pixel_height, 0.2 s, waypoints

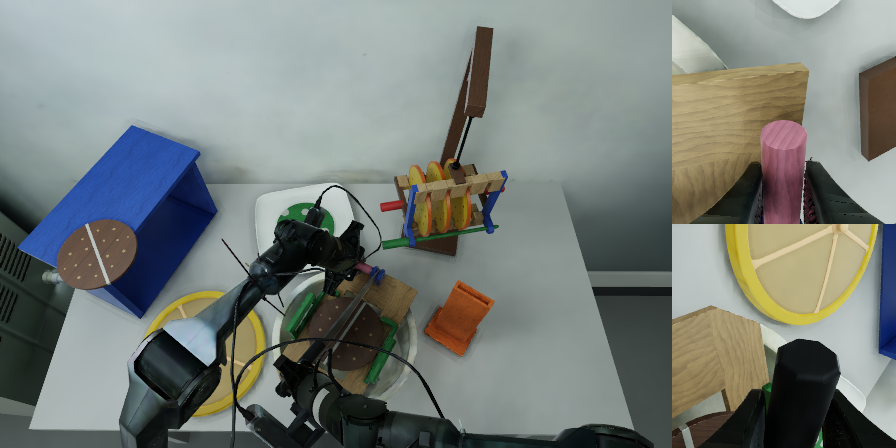R -83 745 160, -49 74 46, -59 -67 44, 23. L 25 807 388, 40 89 24, 42 -41 81, 15. Camera 944, -2 86 51, 100 2 0

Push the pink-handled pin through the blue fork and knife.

R295377196500501499477 L357264140500501501485
